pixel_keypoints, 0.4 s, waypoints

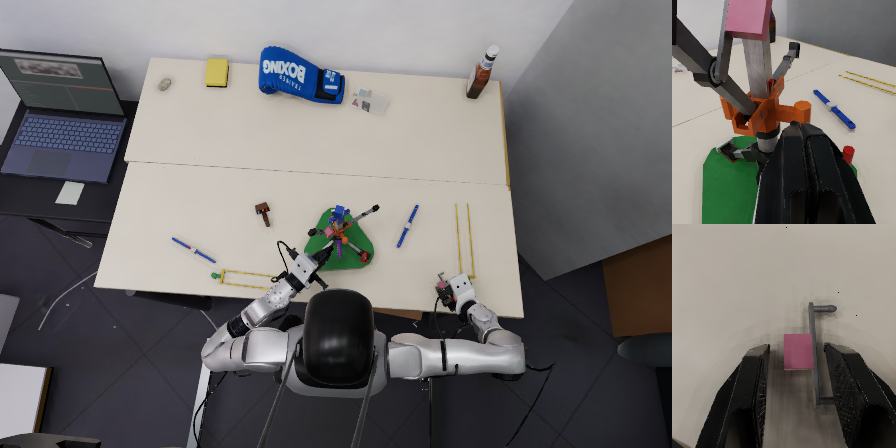R 301 175 1072, -35 -37 86, 89 -42 18, 31. L -15 65 964, 70 -63 33, 71 67 -22, 0. Camera 1079, 1 -33 -94

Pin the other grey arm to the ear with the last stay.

R633629502604595505609591500 L459587501497543500491535500
